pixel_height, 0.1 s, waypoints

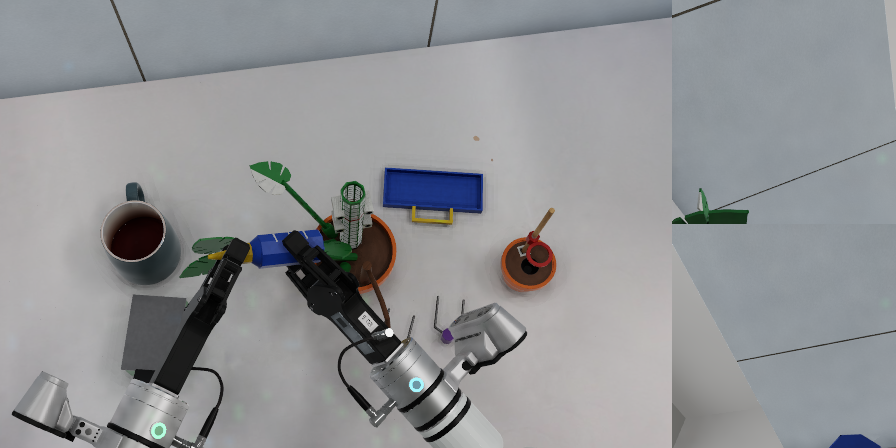R -42 774 266, -67 -28 69, -31 95 8, 30. L -97 756 253, 41 -1 91, 32 -94 -15, 32. Camera 1030, 0 94 35, 100 0 0

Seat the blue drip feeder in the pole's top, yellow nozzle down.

R292248258500499497470 L229261274500500500502
